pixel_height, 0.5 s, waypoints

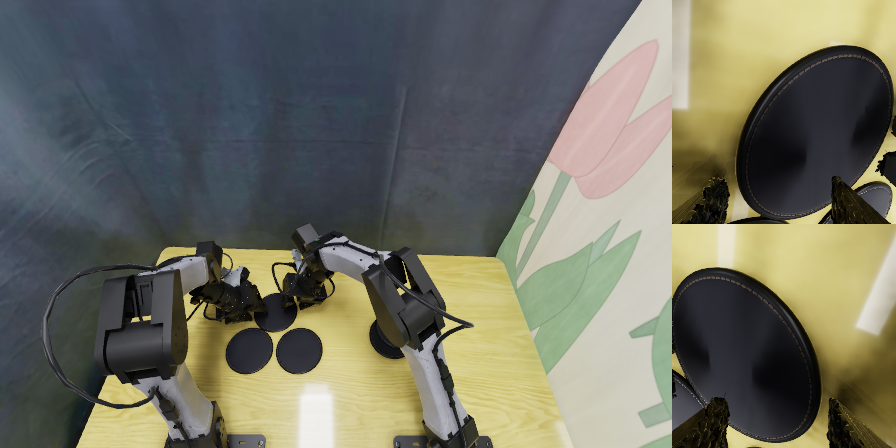R -105 790 441, -47 87 -12, 85 49 21, 51. L -195 790 418, 49 86 10, 84 -50 22, 51. Camera 816, 1 74 68, 100 -1 0

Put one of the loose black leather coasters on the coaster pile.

R291309010495498503480 L260314020497500493479
